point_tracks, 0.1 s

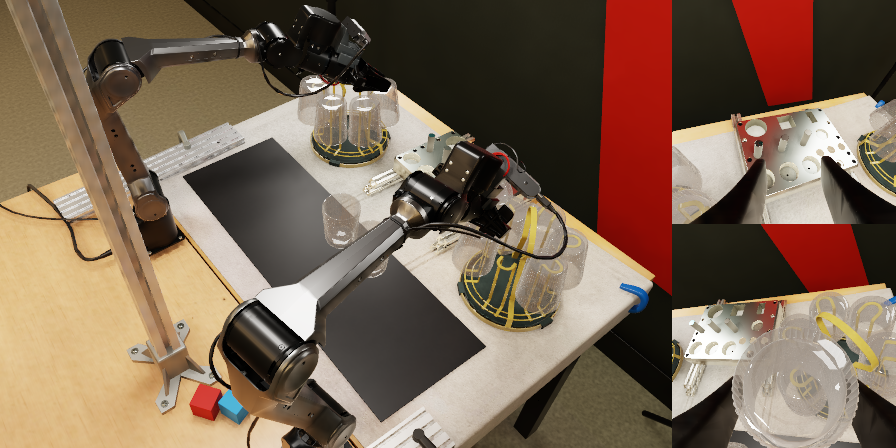R 238 -39 959, 50 -4 86, 63 70 -33, 70. L 89 -283 1189, 88 23 42, 24 55 -80, 37. Camera 969, 0 -68 -74
0: (460.2, 200.1, 0.856)
1: (464.7, 180.6, 0.974)
2: (504.6, 219.2, 0.945)
10: (327.4, 61.2, 1.139)
11: (385.2, 86.9, 1.166)
12: (376.7, 76.8, 1.211)

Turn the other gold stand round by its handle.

0: (493.9, 196.1, 0.820)
1: (499.5, 199.3, 0.936)
2: (526.5, 214.9, 0.914)
10: (333.4, 46.8, 1.166)
11: (376.7, 84.0, 1.229)
12: (372.1, 64.9, 1.258)
